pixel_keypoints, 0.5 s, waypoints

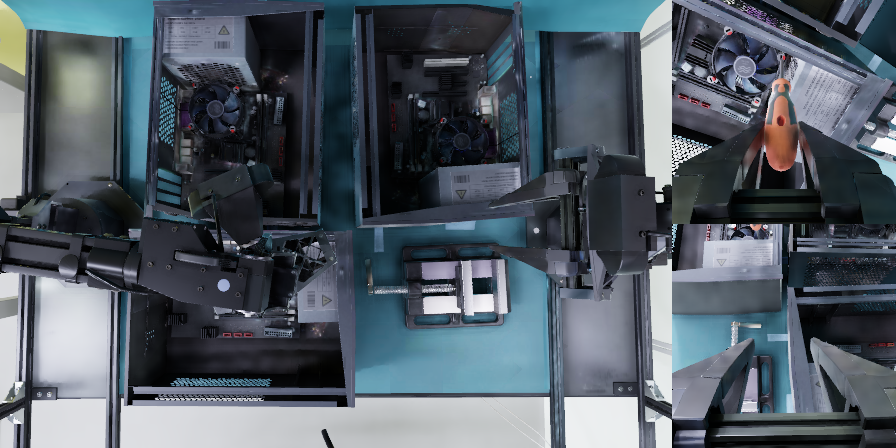R 192 2 476, -72 4 69, -1 -100 5, 42. L -75 58 575, -1 2 100, 92 -40 2, 22. Camera 830, 2 -5 -100

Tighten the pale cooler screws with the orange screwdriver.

R793496499667546500666460500 L434574514453557511439566511
